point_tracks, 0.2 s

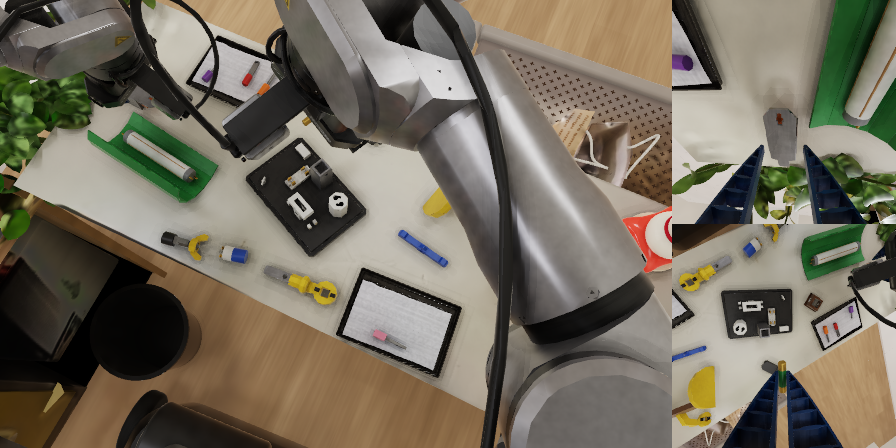R -21 -124 559, -18 9 98, -61 -79 -4, 7. L -327 -219 806, -17 7 98, -50 85 -15, 39. Camera 758, 0 -29 -96
0: (336.0, 70.6, 0.442)
1: (324.2, 121.9, 0.560)
2: (309.1, 102.3, 0.559)
10: (111.3, 57.3, 0.688)
11: (120.9, 102.1, 0.801)
12: (141.5, 72.3, 0.810)

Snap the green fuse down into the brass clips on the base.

0: (316.8, 98.6, 0.502)
1: (309.3, 138.0, 0.620)
2: (299.2, 125.2, 0.620)
10: (111.0, 57.3, 0.688)
11: (120.8, 101.8, 0.801)
12: (141.2, 72.4, 0.810)
